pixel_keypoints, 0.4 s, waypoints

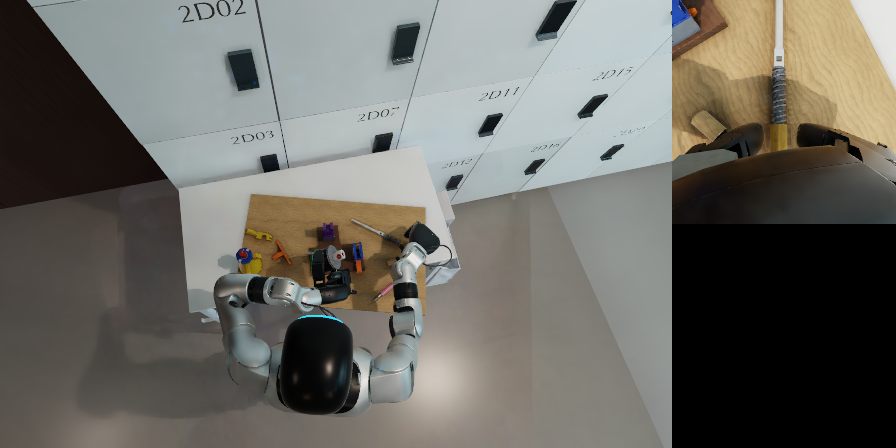R 205 50 1206, -41 10 91, 47 -83 30, 26, tips -27 67 135, -26 98 126, -55 42 57. L -24 88 1021, -10 -85 52, 50 41 76, 56, tips 31 49 129, 35 116 129, 56 43 50. Camera 1181, 1 -36 -93

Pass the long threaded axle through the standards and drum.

R593521501564536499571513502t500500500i500499500 L495621500494556484487549517t500500500i500500500
